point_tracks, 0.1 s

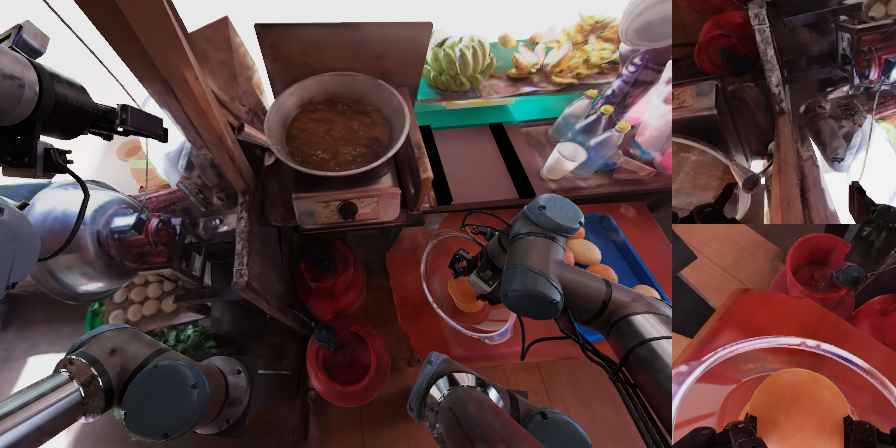R 314 158 704, -10 56 82, -65 -66 37, 59. L -317 -144 463, 9 -4 100, -99 -7 8, 88. Camera 843, -5 -46 -89
0: (491.0, 267.0, 0.605)
1: (478.1, 300.9, 0.689)
2: (451.5, 276.8, 0.719)
10: (61.7, 107.7, 0.344)
11: (107.9, 133.2, 0.468)
12: (170.5, 136.5, 0.459)

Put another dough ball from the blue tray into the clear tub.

0: (480.7, 279.1, 0.605)
1: (470.0, 310.8, 0.689)
2: (443.0, 287.0, 0.718)
